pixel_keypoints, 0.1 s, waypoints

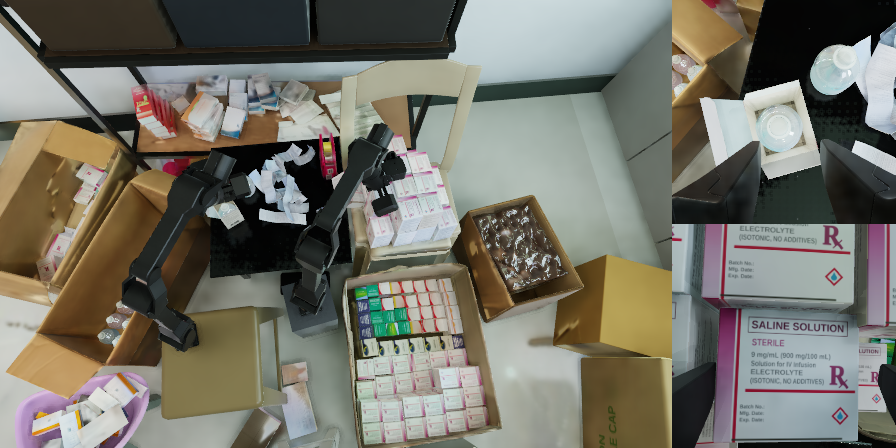R 133 -86 1155, 36 33 87, 24 87 -43, 76. L -321 -79 1104, -15 -8 98, 94 -32 12, 29. Camera 1656, 0 -31 -95

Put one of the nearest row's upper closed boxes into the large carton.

R535428507542436504551476508 L375457499389453499375459500
